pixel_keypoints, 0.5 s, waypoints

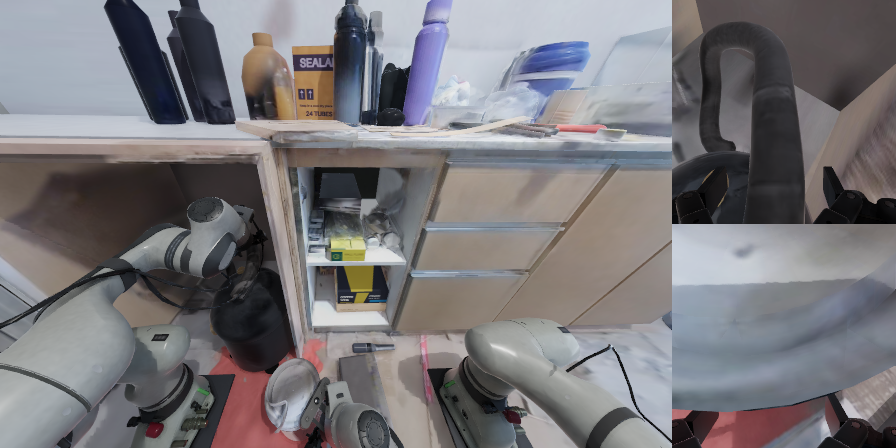R -61 645 622, -40 61 69, 54 -45 71, 88. L -327 96 728, -12 36 93, 85 -44 28, 82. Camera 949, 2 -84 -54

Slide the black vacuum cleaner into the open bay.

R495796504470821502490763503 L406524506423533494410542516
